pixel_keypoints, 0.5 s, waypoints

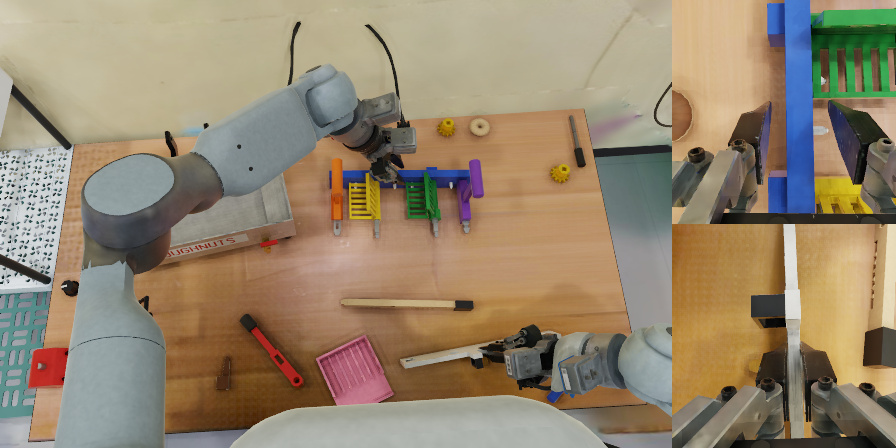R 263 225 907, -54 14 83, -17 -98 5, 8. L 132 -101 1030, 50 32 81, 1 93 -37, 37. Camera 965, 0 -38 -92

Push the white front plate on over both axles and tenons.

R709695484650695486647679485 L539387500564433507564419494
